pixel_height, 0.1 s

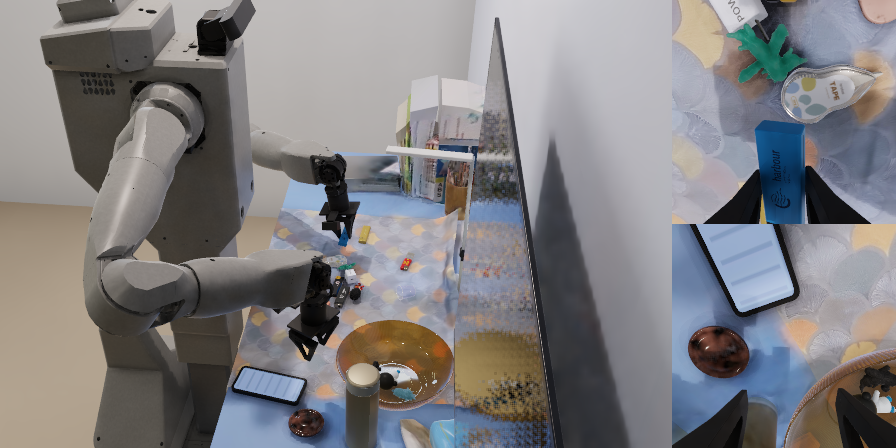R -47 1166 1219, 1 100 0, 59 0 81, 55. L 24 1223 1734, 16 99 -6, -95 17 26, 26. Camera 1304, 0 56 83, 100 0 0

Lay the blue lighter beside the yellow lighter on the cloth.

R315348138500500500501 L346225072503501509474
